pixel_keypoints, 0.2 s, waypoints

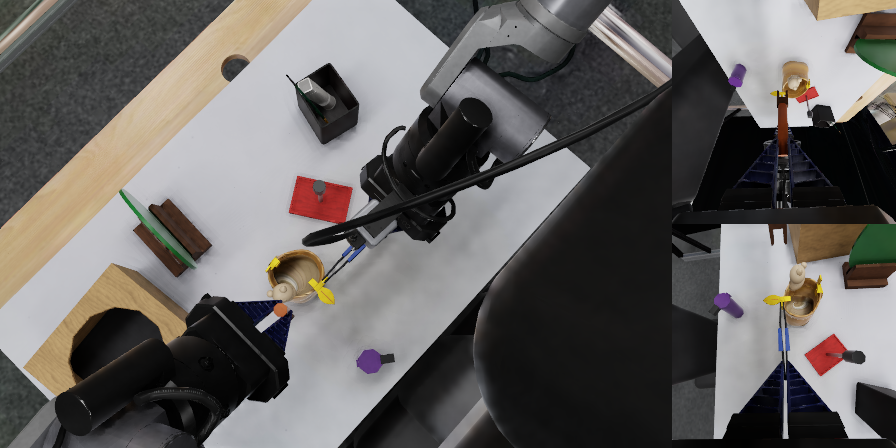R 50 9 909, -37 51 78, -70 -70 12, 7. L -64 100 766, 38 -24 89, -72 -69 11, 15. Camera 995, 0 -16 -99

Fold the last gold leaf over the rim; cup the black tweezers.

R575436499539518499529503498 L390697499439621498451639500
